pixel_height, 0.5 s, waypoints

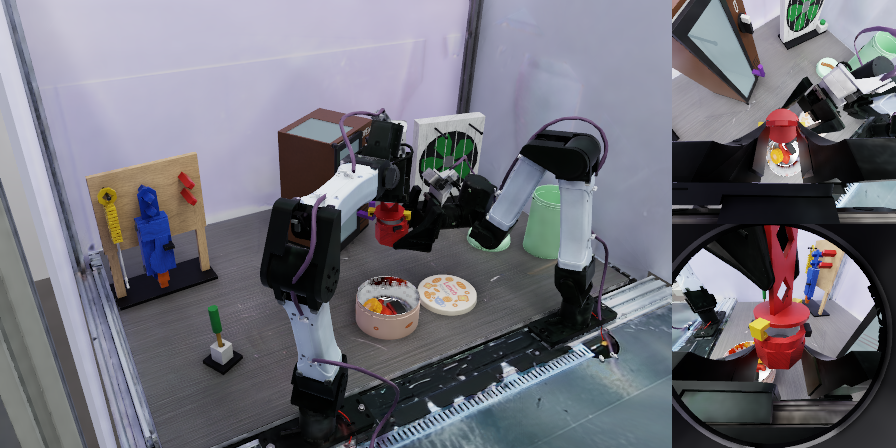R 126 690 1084, -94 -12 -33, -33 -4 94, 66. L 112 585 1078, 23 45 87, 97 -3 -24, 38. Camera 853, 0 52 85, 100 0 0

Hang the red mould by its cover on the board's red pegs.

R393234163500500500459 L390198268504499498462
